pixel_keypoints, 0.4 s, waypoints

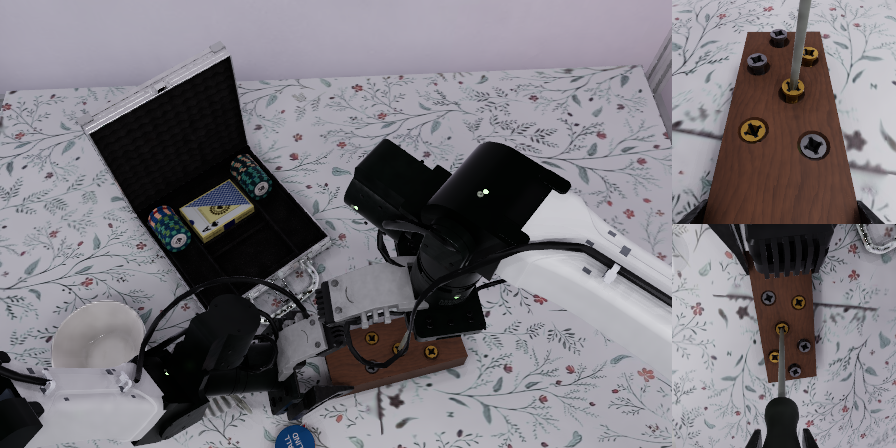R 93 92 655, -4 44 90, -15 -89 43, 23. L 1 176 792, 86 5 51, 24 84 -49, 72. Camera 811, -2 -50 -87

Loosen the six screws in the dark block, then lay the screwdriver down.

R614554483594628497580607478 L414714500506734513496677488
